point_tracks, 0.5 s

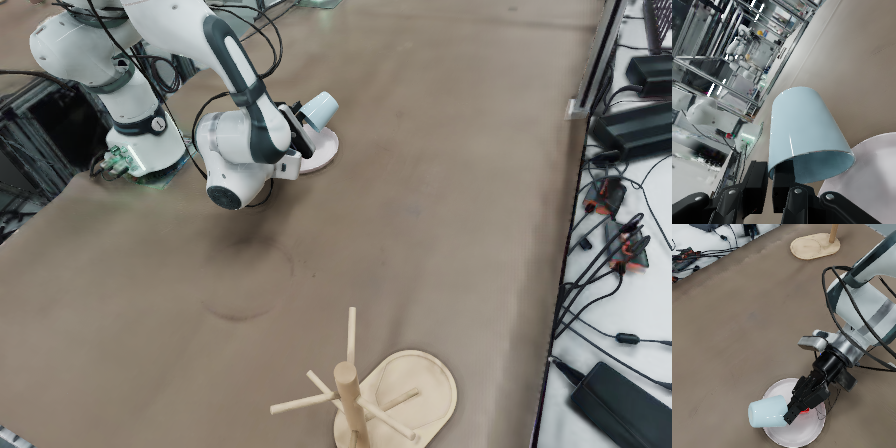R -92 -277 1096, 33 -63 70, 54 74 41, 5. Camera 737, -12 -65 -75
0: (277.9, 135.4, 1.012)
1: (295.7, 107.1, 1.091)
2: (301.5, 115.5, 1.101)

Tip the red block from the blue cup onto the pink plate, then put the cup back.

0: (278.6, 136.0, 1.010)
1: (296.3, 108.4, 1.091)
2: (301.0, 115.2, 1.099)
